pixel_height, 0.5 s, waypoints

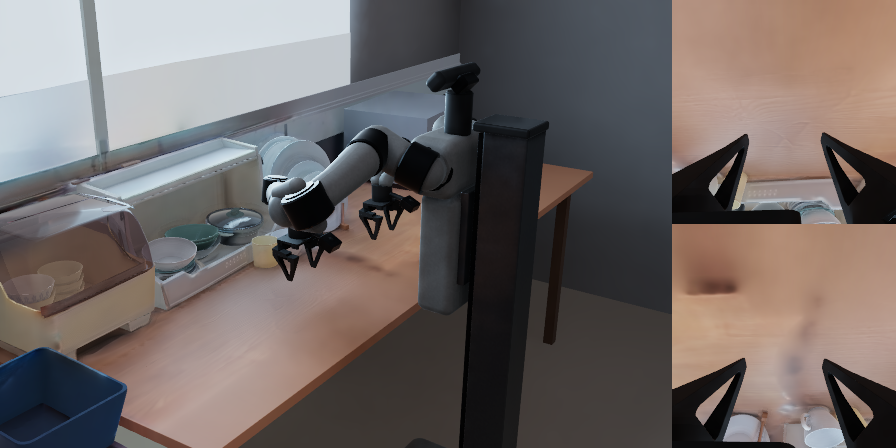R 129 762 2034, 3 100 -3, -58 0 -81, 89. L -83 757 1753, 2 100 2, -59 3 -81, 89. Base. Camera 858, 0 34 94, 100 0 0

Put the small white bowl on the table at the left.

B524498499
